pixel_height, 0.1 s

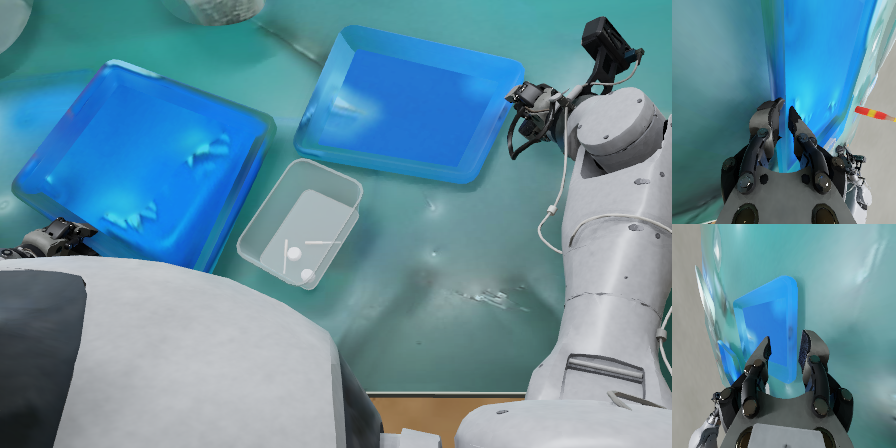R 116 794 554, -34 62 71, 62 72 -33, 40. L -503 806 418, 17 71 68, 44 -68 59, 5. Camera 858, -16 88 44, 98 17 0

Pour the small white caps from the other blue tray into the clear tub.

R522105064500500500501 L090241030499500500495
